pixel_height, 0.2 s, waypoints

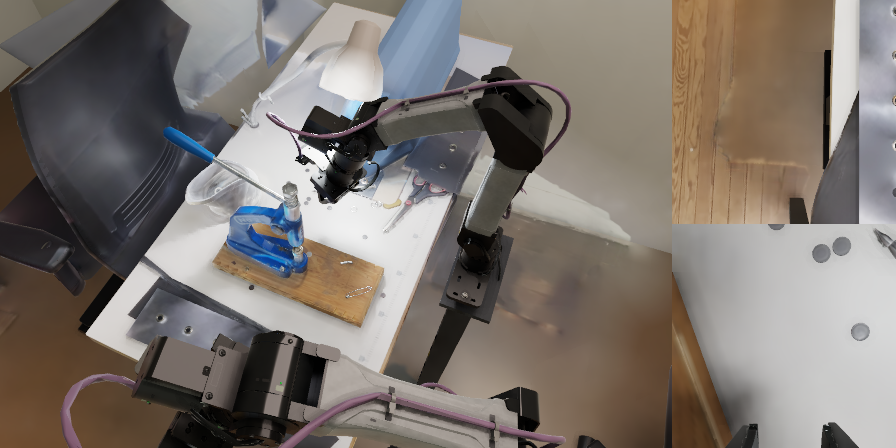R -19 871 650, -29 95 12, 66 11 74, 21. L -163 654 169, -45 87 18, 37 0 93, 90. Camera 977, 0 83 55, 100 0 0

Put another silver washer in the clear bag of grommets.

R351198073503509488508 L203406323
